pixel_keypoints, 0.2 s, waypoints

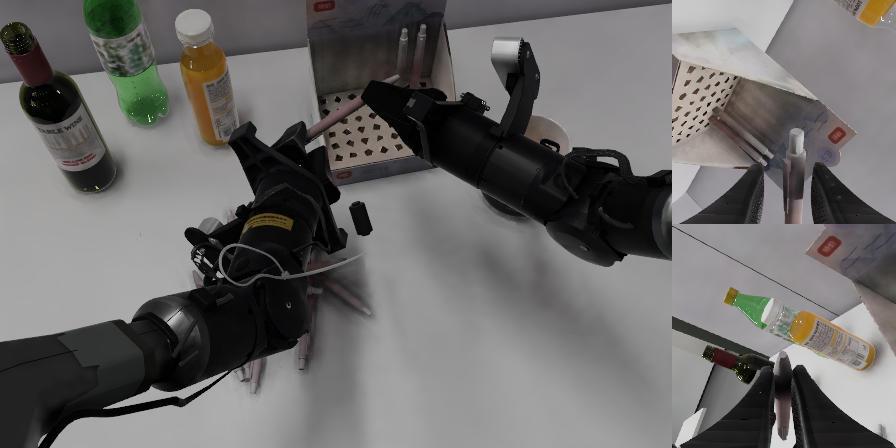R 43 -117 628, -76 -50 42, 40 16 90, 9. L -31 -74 651, 13 -65 75, -57 -67 -48, 25. Camera 697, 0 -50 -87

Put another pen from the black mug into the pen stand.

R655400499541307507549318494 L441500507460367515471390497
